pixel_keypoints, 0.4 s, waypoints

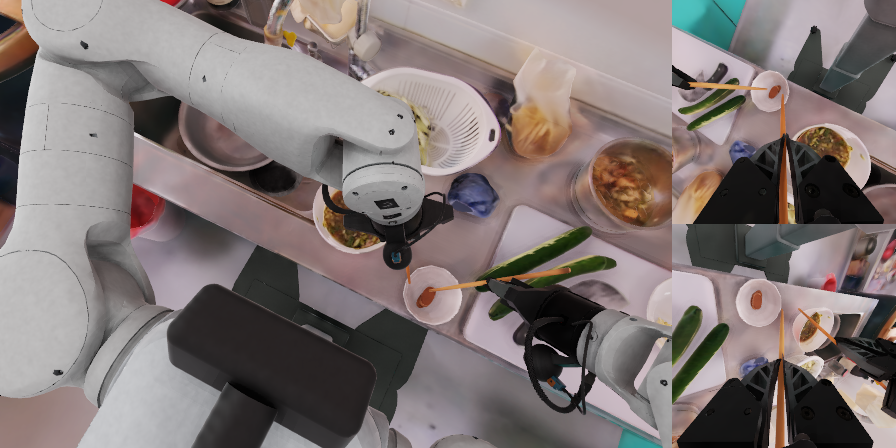R 239 92 569, -38 -24 89, -82 -37 -44, 6. L 110 27 598, 25 36 90, -97 9 24, 6. Camera 802, 0 -23 -97

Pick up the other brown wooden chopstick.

R662626661599588608595579611 L469421617491496564501490570
